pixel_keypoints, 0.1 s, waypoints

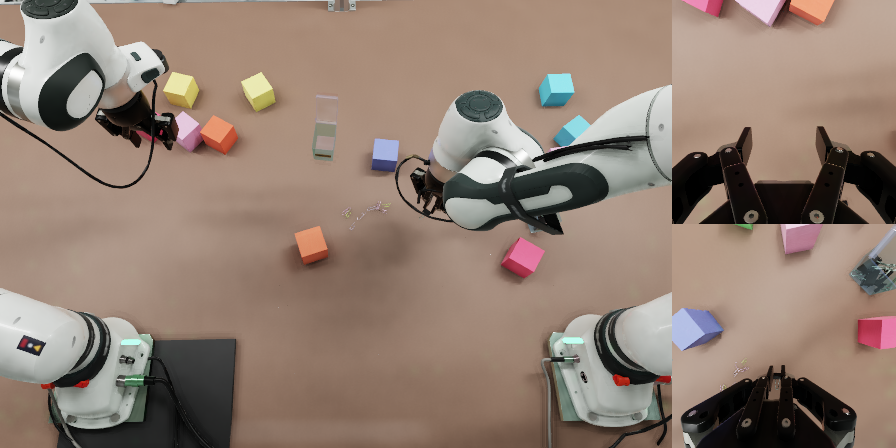R 212 -40 1016, -2 40 92, 76 60 -25, 17. L -366 -162 914, 1 35 94, 99 10 -5, 63. Camera 1036, -1 -35 -94

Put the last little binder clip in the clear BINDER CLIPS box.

R665437487643470487652474493 L293327500337383501300378500
